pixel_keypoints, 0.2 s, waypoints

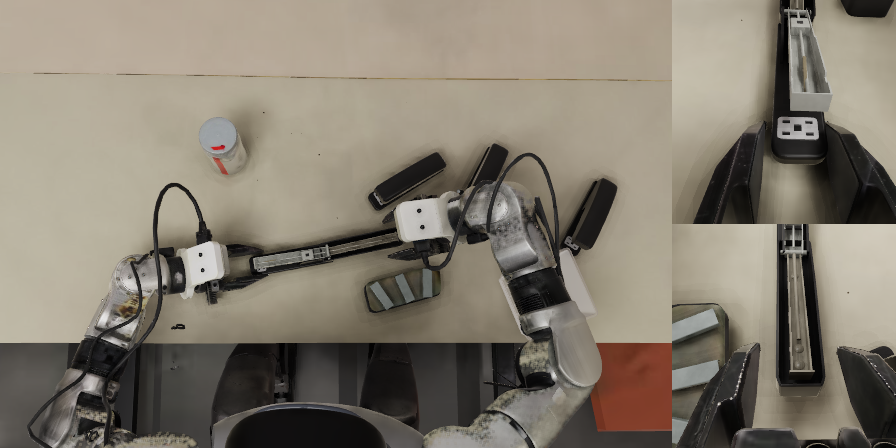R 80 19 816, -71 24 66, -19 -97 16, 44. L -111 59 844, 87 -9 48, 19 97 -17, 29. Camera 855, 3 -16 -99

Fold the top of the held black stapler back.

R636478463563541468555495464 L339578500424572503422552497
